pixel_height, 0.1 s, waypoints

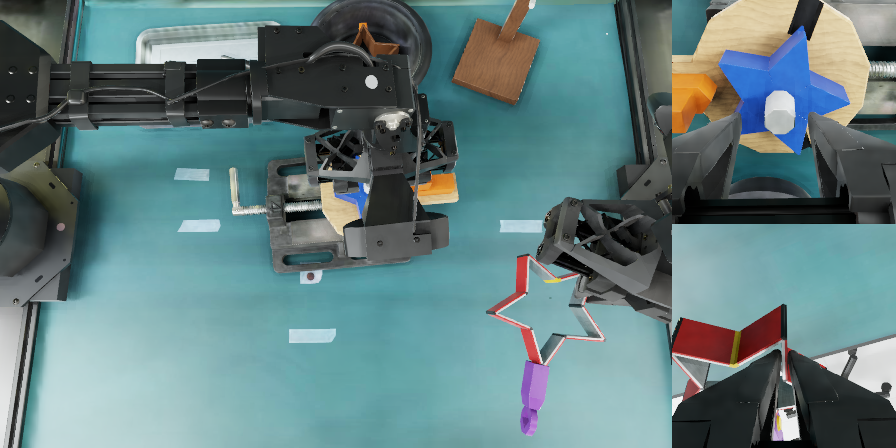R 216 444 41, -8 98 -16, 93 1 -37, 3. L 34 552 183, 0 100 0, -99 0 -10, 40. Camera 674, -2 97 23, 100 2 0

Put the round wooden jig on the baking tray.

R589291230500500500497 L372183111501499501501
